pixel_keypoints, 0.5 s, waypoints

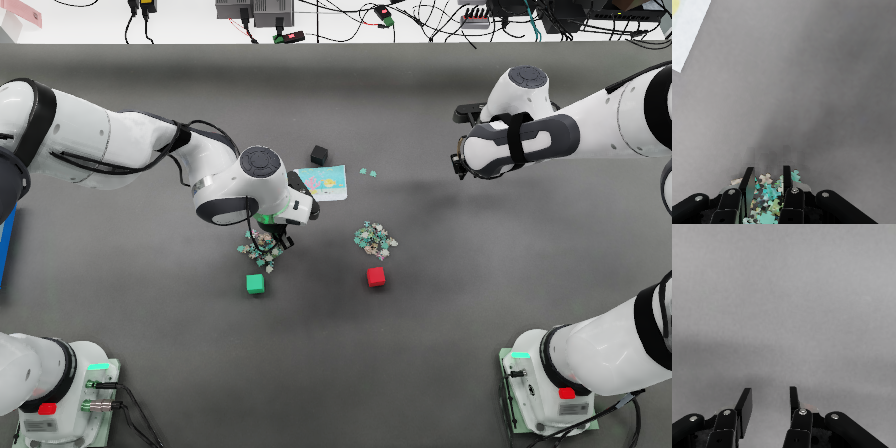R 342 -129 1086, -2 39 92, 99 -14 8, 35. L -146 36 1062, -4 42 91, 54 77 -33, 28. Camera 1024, 2 -40 -92

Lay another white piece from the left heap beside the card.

R647387500620427500644423501 L433506490443543493435524491
